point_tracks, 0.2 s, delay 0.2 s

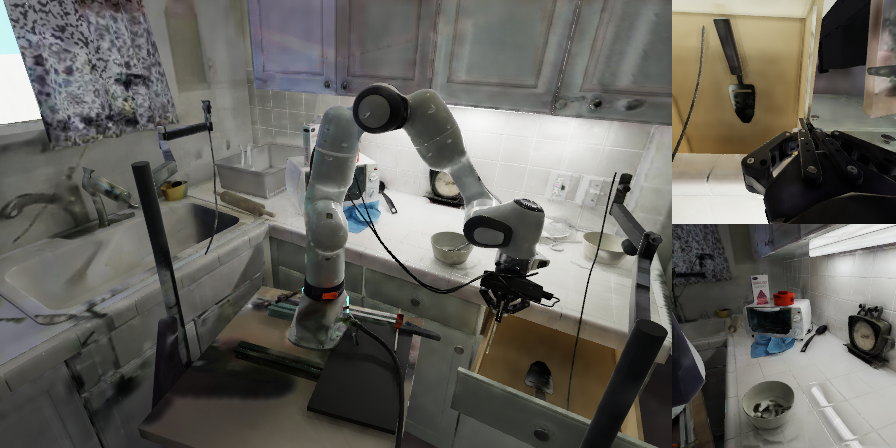R 452 259 1035, 0 89 46, -88 -22 43, 4. Camera 676, 0 -90 -44
0: (508.0, 281.9, 0.979)
1: (503.3, 318.4, 1.030)
2: (494.3, 315.6, 1.040)

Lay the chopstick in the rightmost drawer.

0: (522.8, 311.9, 0.990)
1: (517.0, 347.1, 1.039)
2: (509.4, 344.4, 1.048)
